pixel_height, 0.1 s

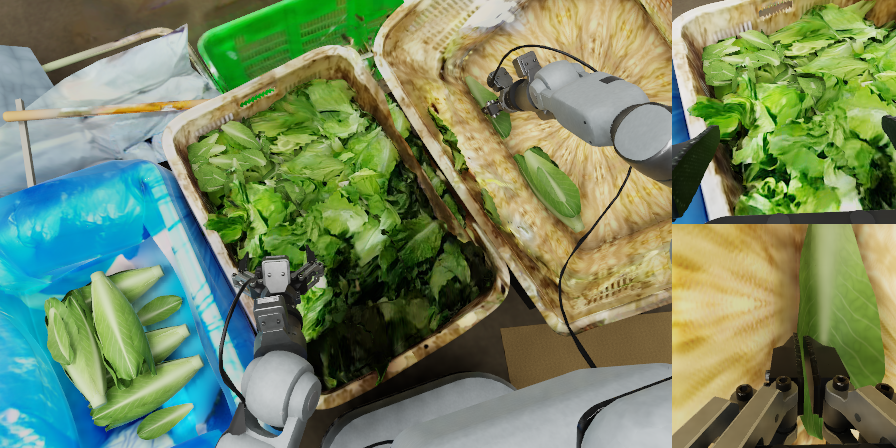R 372 1150 664, -16 93 34, 88 -2 48, 7. L -104 895 239, -11 61 79, 99 1 13, 100. Camera 1378, 0 95 30, 100 0 0

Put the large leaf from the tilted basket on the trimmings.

R485110228500500500493
